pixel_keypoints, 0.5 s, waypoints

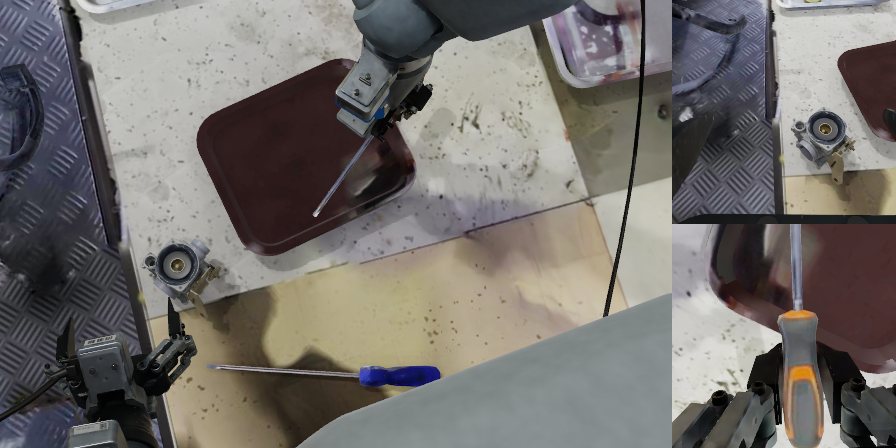R 66 -140 1163, 1 22 98, -82 -55 13, 22. L -225 88 974, -17 -66 73, 98 -20 4, 101. Camera 1200, 0 -22 -97

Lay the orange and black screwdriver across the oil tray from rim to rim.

R504264491512319495496319490
